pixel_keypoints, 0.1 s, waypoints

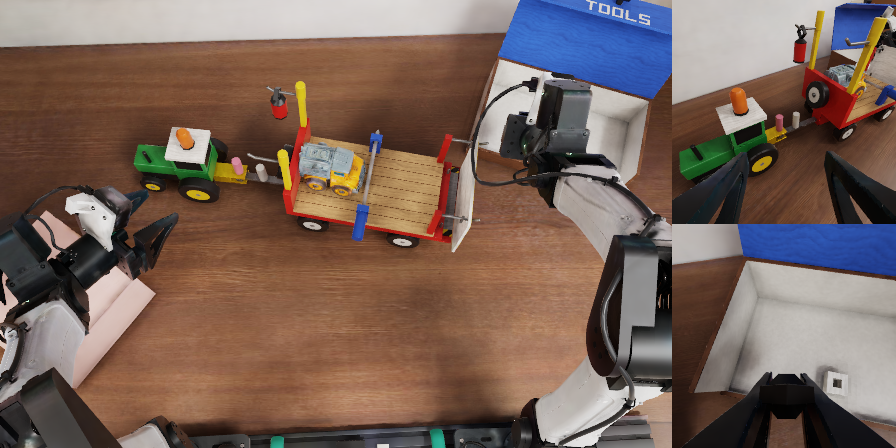R 312 -159 908, 11 -41 90, 99 15 -5, 21. L -254 -21 786, 61 -61 51, 78 57 -26, 57. Camera 898, 0 -36 -93

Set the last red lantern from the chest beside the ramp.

R715368441687328444710333444 L273549515361500517328452512
